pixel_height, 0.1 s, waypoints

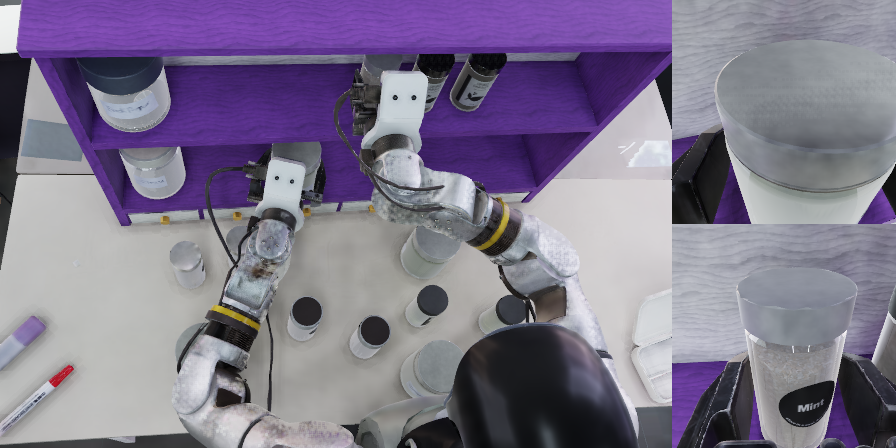R 126 565 446, -9 16 98, 100 0 9, 42. L 41 739 426, 18 20 96, 98 -3 -18, 70. Camera 859, 12 91 40, 99 -13 0

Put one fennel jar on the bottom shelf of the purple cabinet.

R374080291502504500458 L294153122502498503458
